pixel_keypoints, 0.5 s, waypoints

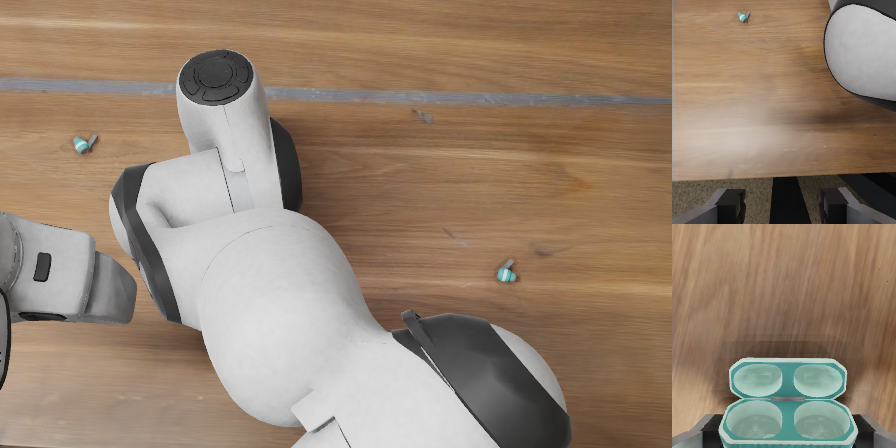R -112 -33 1069, -1 36 93, 18 92 -36, 61. L -263 74 765, 4 33 94, 100 6 -6, 42. Camera 1008, 0 -37 -93

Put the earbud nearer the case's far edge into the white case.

R434384466426413468451492471 L150489596237551583172534586
